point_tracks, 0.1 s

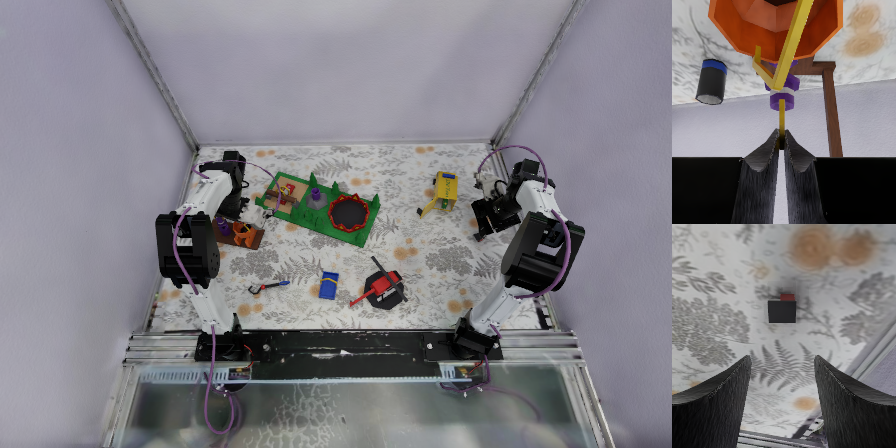R 463 19 1003, -8 29 95, 94 -30 16, 56. L -358 -29 1007, -29 42 86, -23 84 -49, 4. Camera 965, -2 -51 -86
0: (512.7, 218.2, 0.888)
1: (478.6, 234.1, 0.997)
2: (500.3, 226.6, 1.009)
10: (217.2, 194.8, 0.904)
11: (216.1, 217.8, 1.001)
12: (219.2, 211.3, 1.013)

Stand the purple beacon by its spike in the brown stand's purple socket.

0: (512.7, 218.2, 0.888)
1: (478.7, 234.1, 0.997)
2: (500.2, 226.6, 1.009)
10: (219.2, 198.6, 0.917)
11: (218.2, 220.8, 1.014)
12: (220.8, 215.4, 1.024)
